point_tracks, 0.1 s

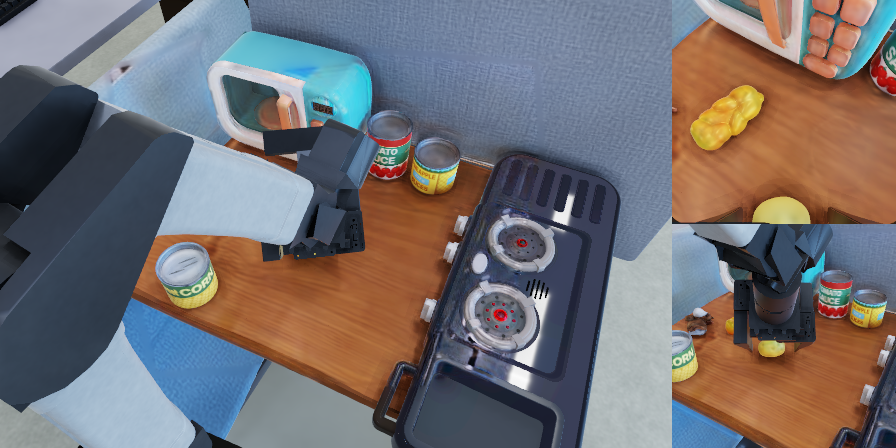R -33 30 685, -10 -4 99, 99 -10 9, 74. Camera 577, 0 -61 -79
0: (316.5, 255.4, 0.566)
1: (276.4, 250.3, 0.681)
2: (345.7, 242.8, 0.689)

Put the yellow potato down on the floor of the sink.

0: (316.4, 255.4, 0.566)
1: (278.0, 250.1, 0.681)
2: (344.1, 243.0, 0.689)
